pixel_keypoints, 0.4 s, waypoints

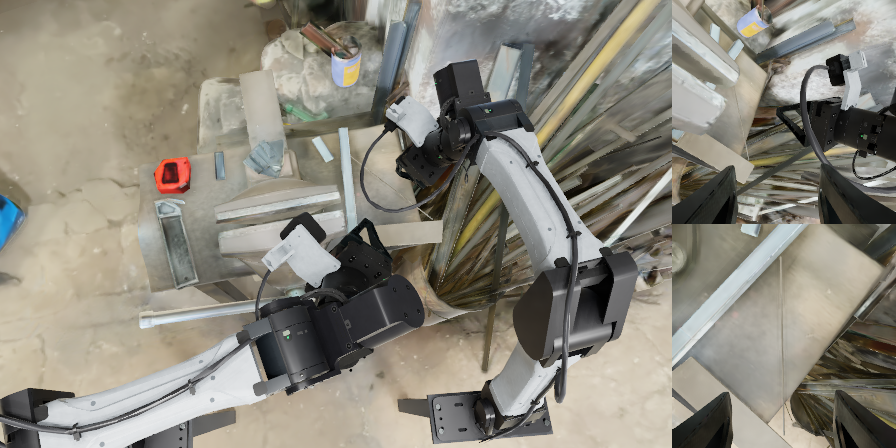R 132 -111 832, -33 7 94, 65 -71 28, 55. L 27 19 646, 16 -62 77, 57 -58 -58, 45. Camera 885, 3 -34 -94

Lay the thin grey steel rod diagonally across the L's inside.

done
